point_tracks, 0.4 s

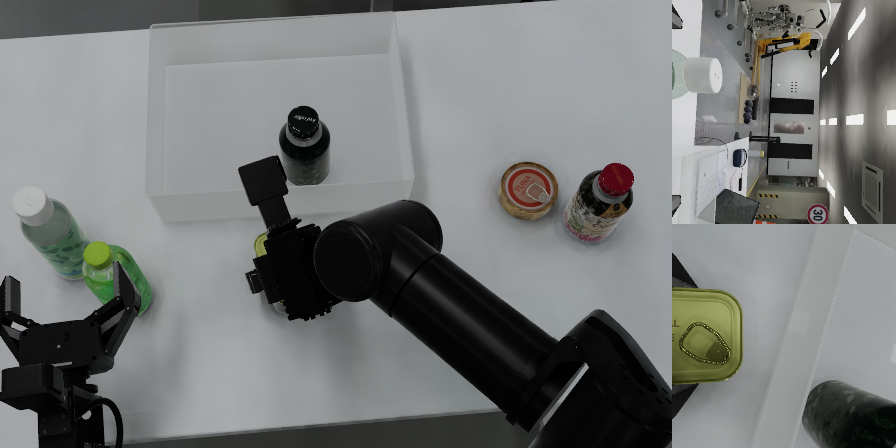R -62 56 1025, -13 5 99, 93 -34 14, 61. L -288 38 867, -13 -94 32, 99 -13 2, 107. Camera 992, 0 -40 -92
0: (294.7, 269.7, 0.906)
1: (256.8, 279.9, 1.019)
2: (317.2, 257.8, 1.030)
10: (68.5, 372.1, 0.829)
11: (124.7, 252.2, 0.869)
12: (6.2, 267.9, 0.866)

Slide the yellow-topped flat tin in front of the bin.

0: (294.0, 271.0, 0.907)
1: (262.5, 278.9, 1.021)
2: (310.3, 261.3, 1.030)
